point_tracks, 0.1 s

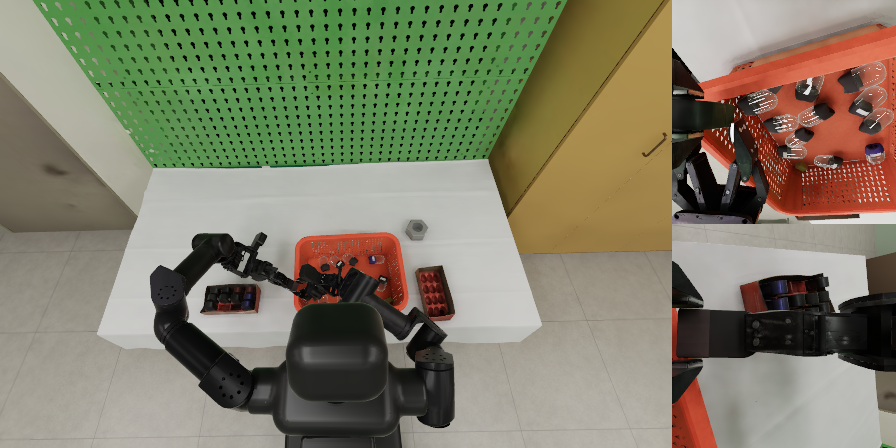R -146 242 1310, -75 16 64, 24 -83 50, 37. L -200 218 1294, 74 49 46, 63 -26 -73, 23. Camera 1403, -2 -53 -85
0: (320.6, 286.0, 1.234)
1: (295.5, 294.4, 1.296)
2: (300.0, 280.6, 1.325)
10: (256.0, 268.0, 1.238)
11: (286.0, 281.0, 1.278)
12: (280.0, 282.6, 1.310)

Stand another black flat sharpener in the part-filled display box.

0: (320.6, 286.1, 1.234)
1: (294.9, 296.5, 1.292)
2: (300.6, 278.7, 1.329)
10: (256.2, 267.8, 1.238)
11: (284.5, 281.2, 1.286)
12: (281.8, 281.9, 1.301)
